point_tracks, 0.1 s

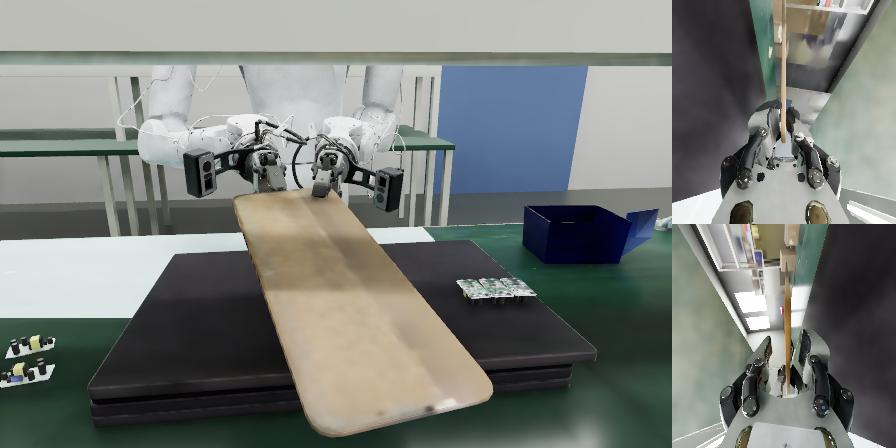R -80 -31 624, 32 47 -82, -7 88 48, 39. L -23 -38 651, -13 47 -87, 7 -87 -48, 5. Camera 353, 0 -95 -31
0: (263.5, 170.3, 0.723)
1: (279.3, 182.5, 0.610)
2: (279.0, 220.2, 0.638)
10: (331.7, 168.8, 0.756)
11: (320.9, 190.3, 0.645)
12: (320.0, 205.6, 0.657)

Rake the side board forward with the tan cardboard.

0: (262.9, 170.4, 0.725)
1: (278.6, 182.4, 0.612)
2: (278.3, 220.7, 0.641)
10: (331.6, 168.8, 0.756)
11: (320.8, 191.7, 0.646)
12: (320.0, 204.0, 0.656)
